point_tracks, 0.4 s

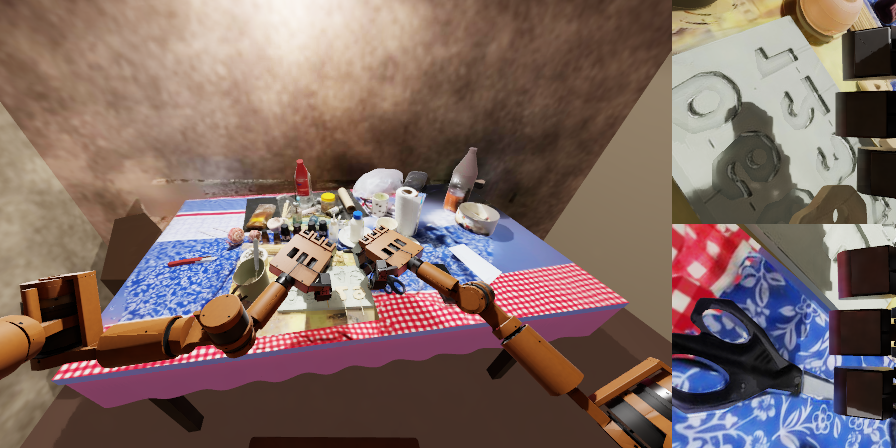R 117 184 758, 2 89 46, -21 45 -87, 42, tips -133 -54 130, -144 -103 127, -120 -130 127, -97 -155 115. L -58 186 707, -15 81 57, -36 -58 73, 49, tips -132 57 132, -152 123 125, -118 141 127, -93 165 116. Base. Camera 637, 1 -82 -57
0: (373.3, 249.0, 0.703)
1: (371.8, 273.3, 0.785)
2: (370.4, 285.8, 0.731)
3: (-0.133, -0.054, 0.130)
4: (-0.144, -0.103, 0.127)
5: (-0.120, -0.130, 0.127)
6: (-0.097, -0.155, 0.115)
10: (321.6, 255.7, 0.638)
11: (314.2, 275.6, 0.732)
12: (320.9, 293.0, 0.682)
13: (-0.132, 0.057, 0.132)
14: (-0.152, 0.123, 0.125)
15: (-0.118, 0.141, 0.127)
16: (-0.093, 0.165, 0.116)
base: (0.000, 0.000, 0.000)

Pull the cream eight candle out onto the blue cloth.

0: (373.2, 249.0, 0.703)
1: (371.8, 273.5, 0.784)
2: (370.4, 285.7, 0.731)
6: (-0.096, -0.154, 0.114)
10: (317.7, 248.4, 0.644)
11: (312.6, 269.5, 0.739)
12: (318.7, 285.8, 0.688)
